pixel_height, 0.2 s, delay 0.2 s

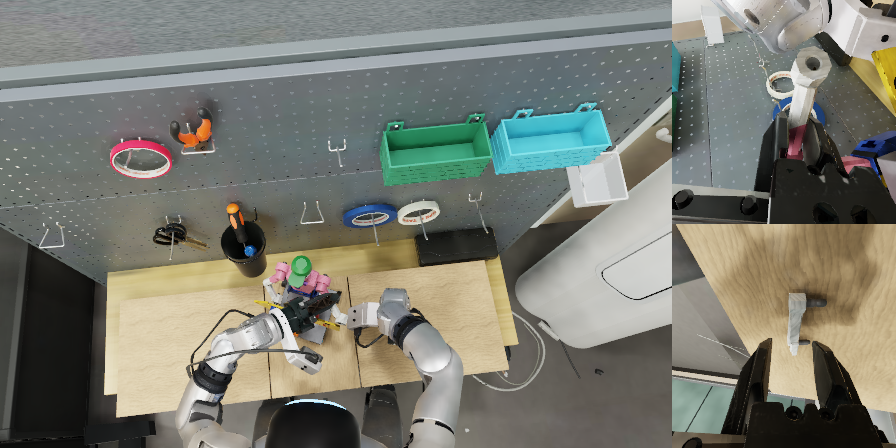R 156 1164 180, 21 95 -22, 12 20 97, 33. L 2 972 223, 82 29 49, -39 91 11, 15. Camera 1257, 1 93 36, 100 -1 0

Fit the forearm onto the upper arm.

R404336082501499499501 L333297285500500500485
